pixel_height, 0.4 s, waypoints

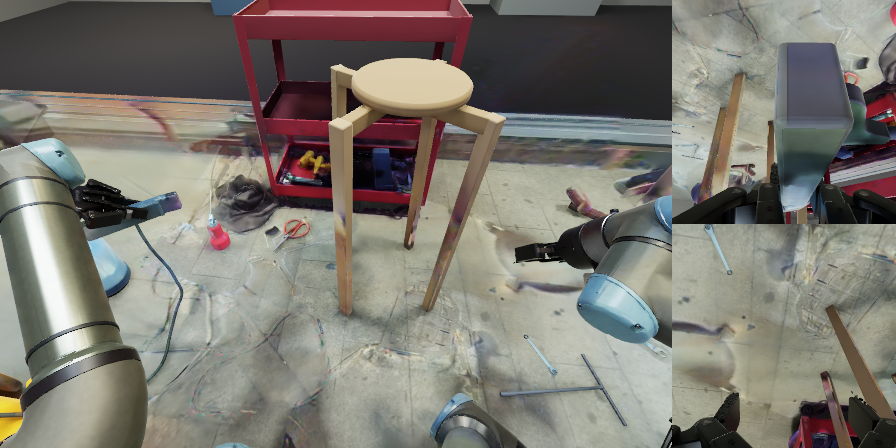R 422 532 401, 0 87 49, -100 0 -1, 88. L -423 434 467, 68 62 40, -51 0 86, 24. Camera 948, -2 72 69, 100 2 0

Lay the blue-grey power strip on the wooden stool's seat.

L139143656500482500476
